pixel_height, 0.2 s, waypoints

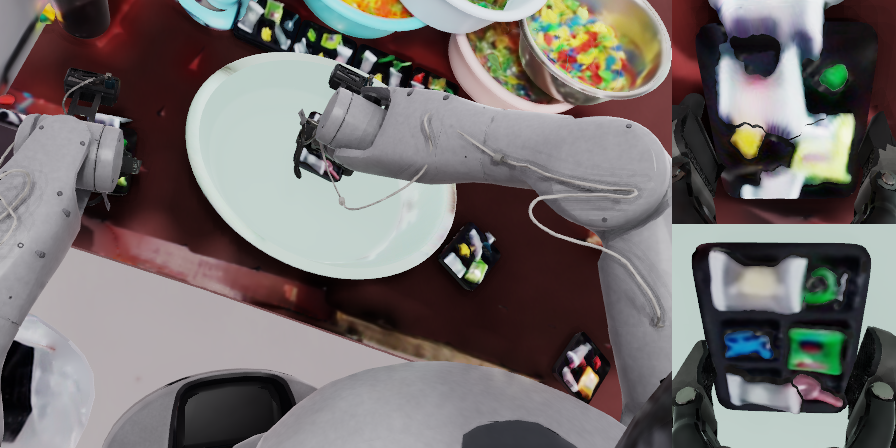R 261 824 388, 10 95 30, 95 0 -30, 93. L -98 850 328, 2 94 35, 100 0 -5, 95. Camera 858, 31 91 28, 95 -33 0

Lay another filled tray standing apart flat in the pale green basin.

R322154019499500500485 L103161008500500500483
